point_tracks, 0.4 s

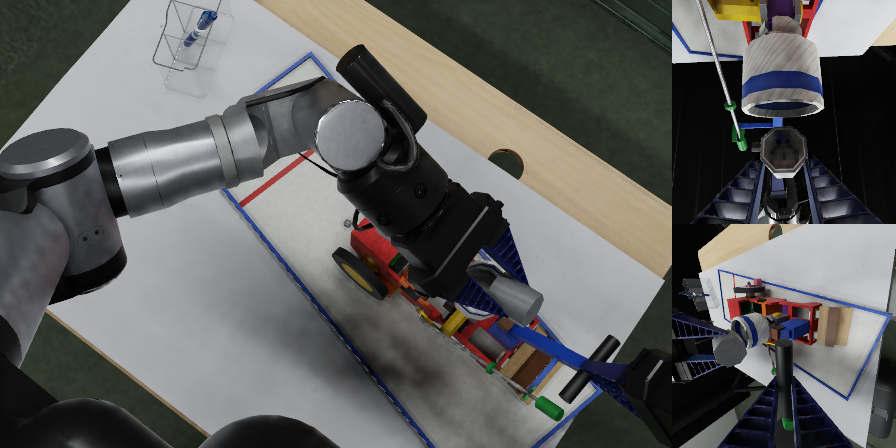R 267 153 991, -50 -26 83, 55 64 53, 15. L 184 76 1010, 65 61 45, 60 -78 18, 38. Camera 1197, 0 -24 -97
0: (684.9, 420.5, 0.892)
1: (585.8, 361.1, 0.982)
2: (599.4, 380.0, 1.001)
10: (441.6, 227.0, 0.956)
11: (525.1, 274.5, 1.015)
12: (494.1, 317.6, 1.004)

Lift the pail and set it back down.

0: (684.9, 420.5, 0.892)
1: (588.7, 365.2, 0.986)
2: (596.5, 376.0, 0.997)
10: (419.7, 220.5, 0.987)
11: (506.7, 283.0, 1.017)
12: (496.3, 298.0, 1.013)
